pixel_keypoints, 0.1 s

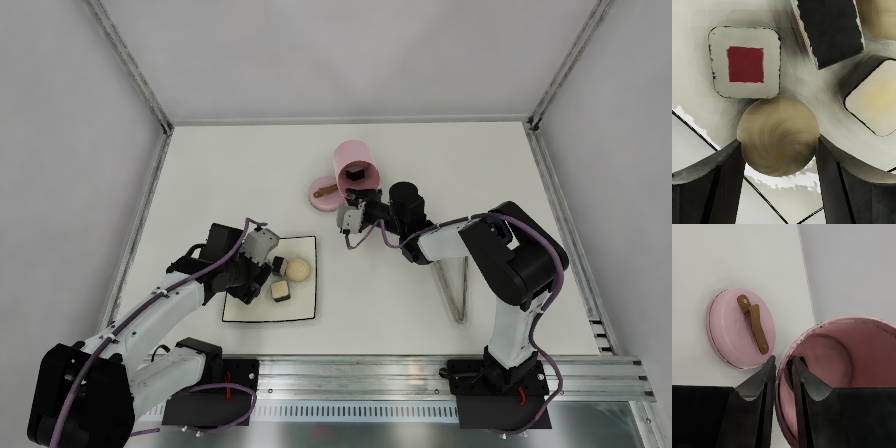R 30 -71 893, -83 -35 44, 13 -88 -46, 11. L -208 143 861, 23 13 96, 81 52 -27, 52. Camera 846, -3 -50 -87

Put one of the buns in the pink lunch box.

R556482500511462497513451503 L379584457419594464399571462
